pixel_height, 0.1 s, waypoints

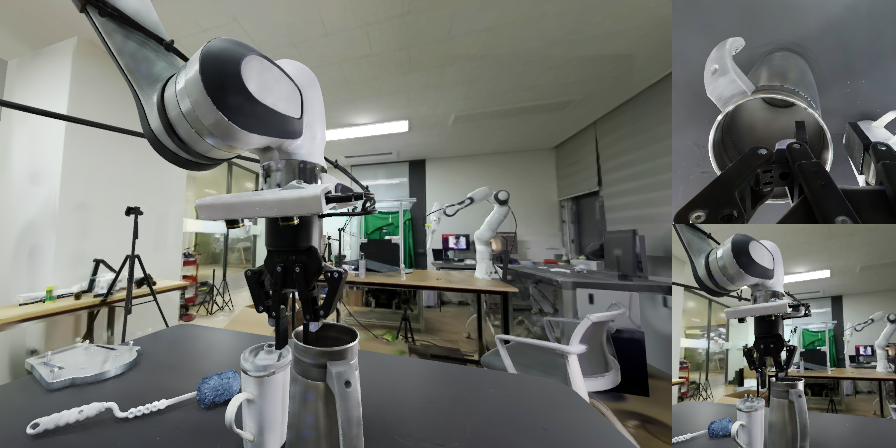R -51 123 305, 3 100 -1, -95 3 30, 34. Camera 344, 0 -8 100, 100 -1 0

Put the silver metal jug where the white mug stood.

R297341219501499500499
